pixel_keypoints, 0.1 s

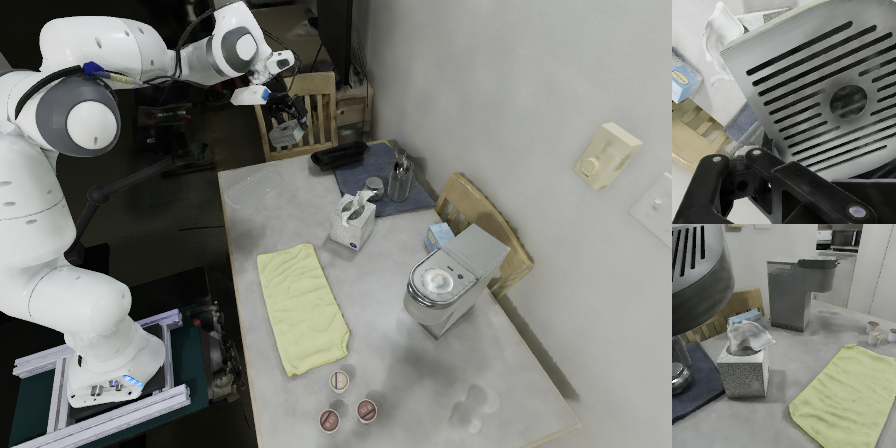R -119 -281 1027, 39 66 64, -73 -20 65, 88. Camera 954, 0 -65 -76

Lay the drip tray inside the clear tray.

R425297574450352577438349553
